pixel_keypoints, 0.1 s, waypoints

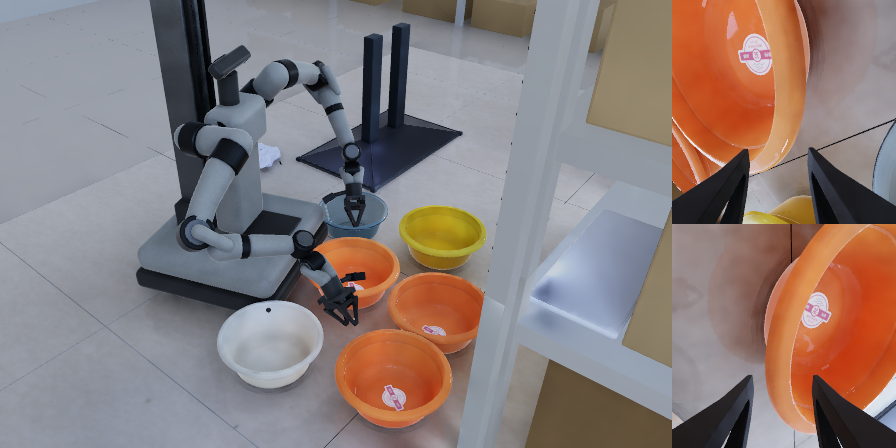R 39 267 1677, 45 87 20, 62 -14 -77, 37. L 67 -2 2080, 6 100 -6, -6 6 100, 38. Camera 1333, 0 -83 -56

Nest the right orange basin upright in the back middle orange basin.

R495593501508649501522649496 L519448501519502502521499497
